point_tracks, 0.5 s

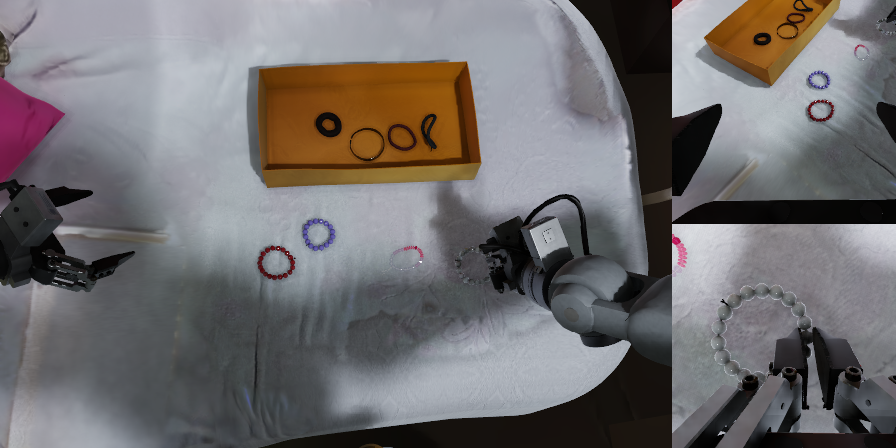R 254 58 1121, -18 -9 98, 91 -39 13, 10. L -273 -1 837, 62 -25 74, 61 75 -26, 98. Camera 1104, 0 -34 -94
0: (525.0, 271.4, 1.003)
1: (483.6, 263.3, 1.119)
2: (499.7, 256.0, 1.123)
10: (16.3, 250.0, 0.748)
11: (137.7, 260.0, 0.821)
12: (86.8, 187.2, 0.852)

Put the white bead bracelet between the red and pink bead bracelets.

0: (526.7, 264.6, 0.977)
1: (485.9, 255.1, 1.092)
2: (496.9, 250.1, 1.095)
10: (16.5, 250.1, 0.747)
11: (137.9, 260.1, 0.821)
12: (87.0, 187.3, 0.852)
